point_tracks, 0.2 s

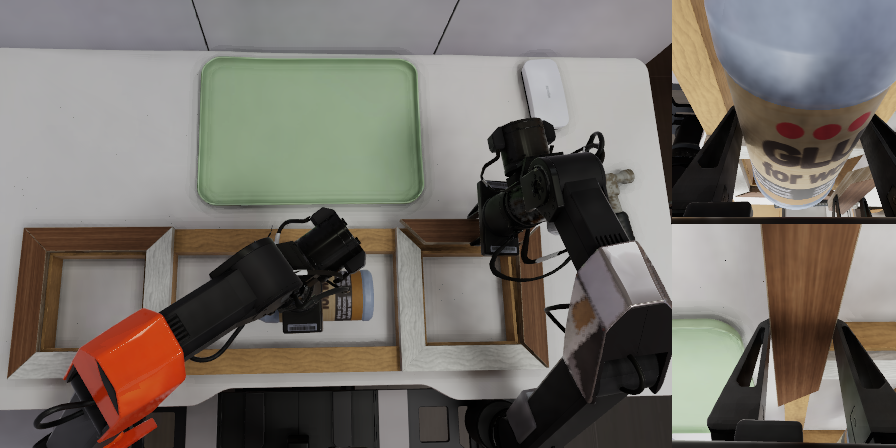R 212 9 821, -19 22 96, 0 97 -23, 37. L -32 103 768, 17 21 96, -4 -97 22, 68. Camera 873, 6 -21 -98
0: (514.5, 210.8, 0.706)
1: (473.3, 212.0, 0.827)
2: (475.4, 248.3, 0.814)
10: (293.1, 287.6, 0.653)
11: (312.9, 265.7, 0.778)
12: (315.0, 327.1, 0.759)

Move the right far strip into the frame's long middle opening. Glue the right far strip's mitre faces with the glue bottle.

0: (514.4, 210.7, 0.706)
1: (473.6, 219.1, 0.825)
2: (475.0, 241.1, 0.817)
10: (291.3, 286.8, 0.651)
11: (311.8, 272.0, 0.774)
12: (313.4, 319.2, 0.759)
